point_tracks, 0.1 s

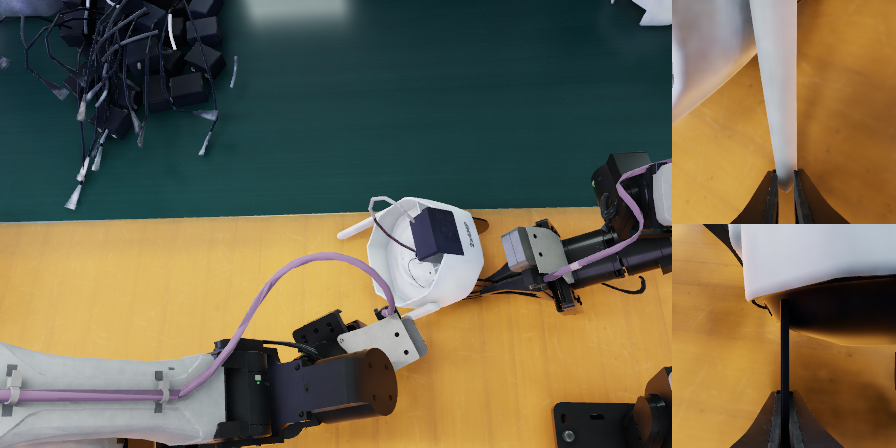R 185 75 651, -84 32 45, -14 -91 39, 3. L 39 136 657, 48 -16 86, 46 88 -9, 8. Camera 690, -11 -37 -92
0: (596.1, 257.7, 0.597)
1: (493.3, 296.2, 0.646)
2: (488.5, 277.8, 0.655)
10: (318.0, 376.9, 0.553)
11: (373.6, 346.8, 0.655)
12: (362.9, 326.2, 0.658)

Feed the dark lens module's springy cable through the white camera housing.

0: (596.1, 258.1, 0.598)
1: (493.3, 295.7, 0.647)
2: (489.0, 279.7, 0.655)
10: (319.4, 377.8, 0.553)
11: (378.4, 354.6, 0.654)
12: (362.1, 322.5, 0.658)
